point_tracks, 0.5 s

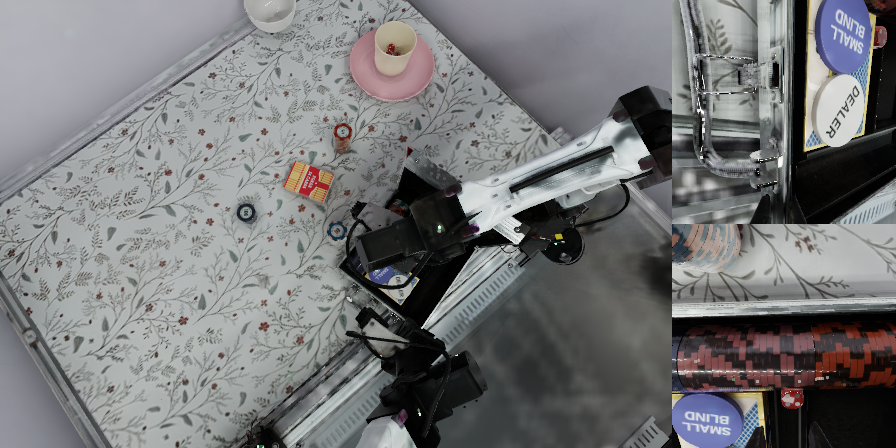R 117 45 707, -8 18 98, 60 -77 19, 23. L 140 196 698, 12 -37 92, 52 -77 -37, 11. Camera 759, 0 -23 -97
0: (413.9, 238.7, 0.589)
1: (389.6, 255.9, 0.703)
2: (402.3, 238.4, 0.711)
10: (414.1, 372.5, 0.587)
11: (413.9, 320.5, 0.692)
12: (404.3, 331.3, 0.704)

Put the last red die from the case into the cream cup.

0: (412.3, 238.7, 0.604)
1: (389.4, 254.7, 0.718)
2: (401.7, 237.9, 0.726)
10: (414.0, 371.2, 0.592)
11: (412.2, 321.3, 0.699)
12: (406.0, 328.2, 0.706)
